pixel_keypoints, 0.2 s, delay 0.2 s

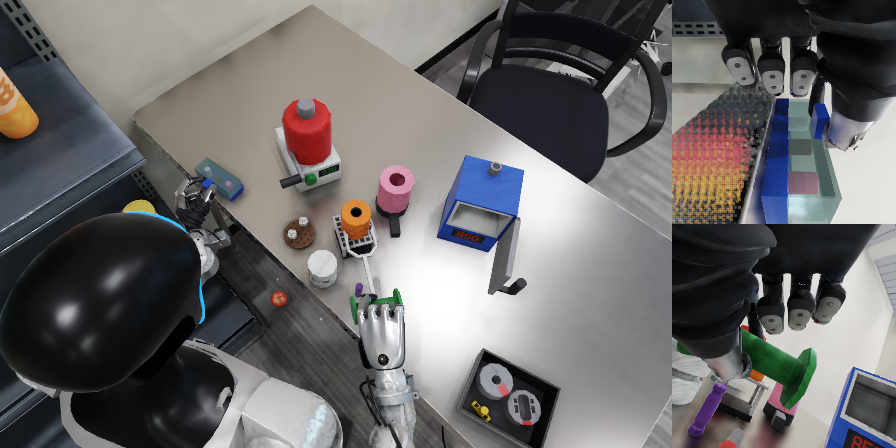R 64 136 714, -14 -34 93, 13 93 35, 20, tips 13 -87 136, 13 -121 134, 15 -88 86, 26 -92 78, 38 -100 70. L -261 -81 878, 57 -82 7, -76 -49 44, 25, tips 6 84 130, 6 126 130, 11 95 81, 26 99 78, 41 102 69. Camera 781, 0 -45 -89

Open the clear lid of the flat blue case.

R558688500538615505538629495t500500500i500500500l500500500 L338511500368435498377445505t501502499i501496499
